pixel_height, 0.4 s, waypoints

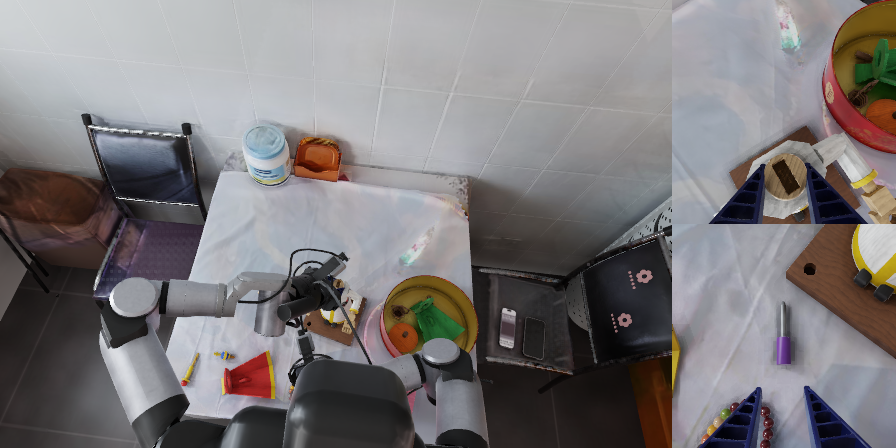R -41 1200 237, -17 85 49, 95 0 33, 33. L 32 1053 409, 54 71 46, 64 1 -77, 30. Camera 1264, 2 87 49, 100 -2 0

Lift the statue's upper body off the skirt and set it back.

R310362064500500500499 L338286201500500500470
